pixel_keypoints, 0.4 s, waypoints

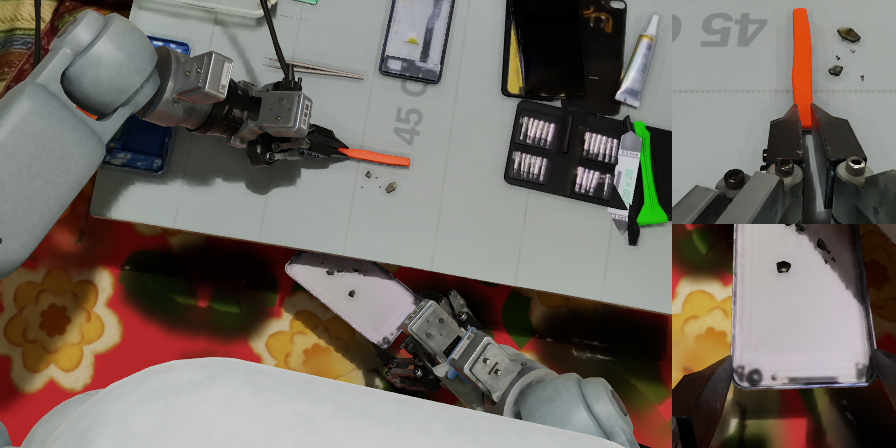R 70 112 1097, -48 -25 84, 63 -76 13, 75. L 6 -83 1071, 77 23 60, -15 97 -17, 7. Camera 1053, 0 -17 -98

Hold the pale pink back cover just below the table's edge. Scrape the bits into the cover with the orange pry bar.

R632702499549688500592606499 L422344506505402506509377505
